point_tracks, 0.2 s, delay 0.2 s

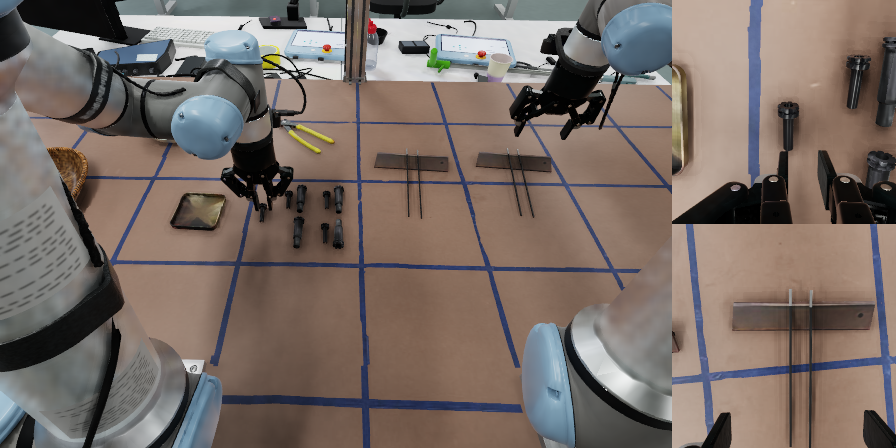R 413 -180 750, 0 56 83, 99 9 -6, 89. L -147 -41 746, -1 65 76, 100 -2 3, 24. Camera 591, 1 -65 -76
0: (569.4, 84.7, 0.650)
1: (511.2, 133.9, 0.753)
2: (565.9, 137.8, 0.747)
10: (254.1, 156.8, 0.655)
11: (274.5, 203.4, 0.746)
12: (252.7, 203.8, 0.745)

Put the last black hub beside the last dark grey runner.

0: (569.5, 84.8, 0.650)
1: (511.3, 134.0, 0.753)
2: (565.9, 137.9, 0.747)
10: (252.2, 155.1, 0.659)
11: (272.4, 201.7, 0.751)
12: (250.5, 202.0, 0.749)
